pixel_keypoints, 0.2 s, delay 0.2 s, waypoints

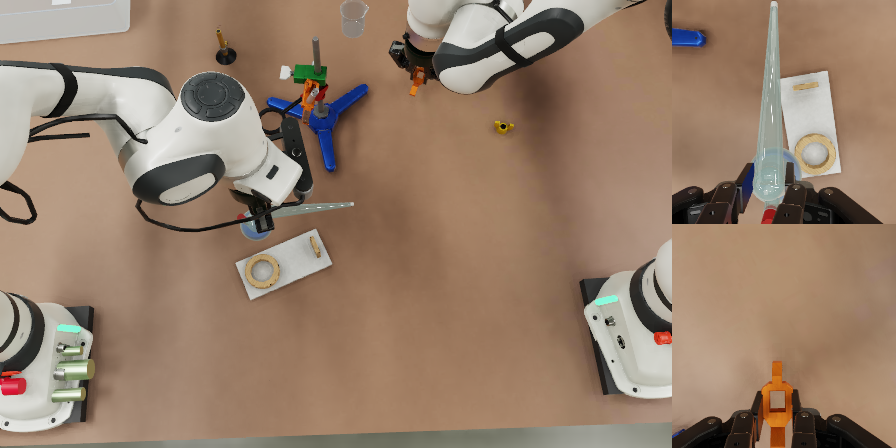R 175 -308 1193, 7 18 98, 92 37 -14, 26. L -125 -20 977, 1 36 93, 27 90 -35, 31. Camera 1067, -2 -34 -94

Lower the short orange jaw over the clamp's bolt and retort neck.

R591239495582280494592285496 L422370491433432497432416487
